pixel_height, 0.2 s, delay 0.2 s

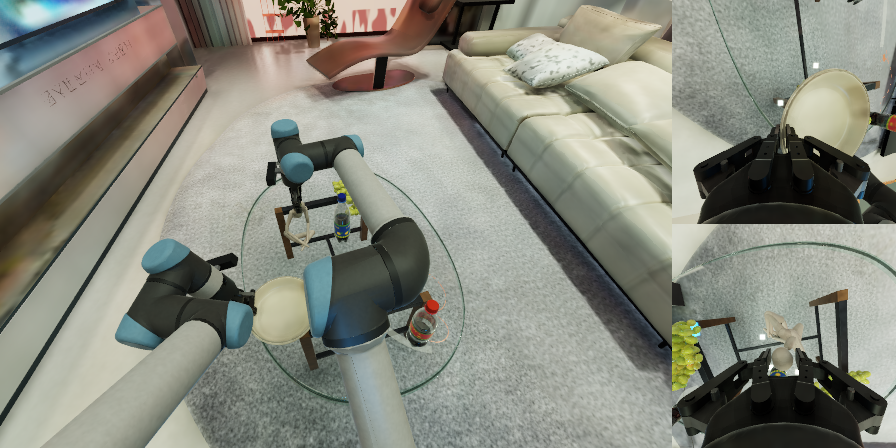R -150 660 694, 1 100 0, -9 0 100, 39. L -255 694 320, 33 94 3, 94 -33 6, 8. Camera 850, -2 74 67, 100 3 0

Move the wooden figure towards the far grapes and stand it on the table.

R298201210500500500525 L249310156500500500492
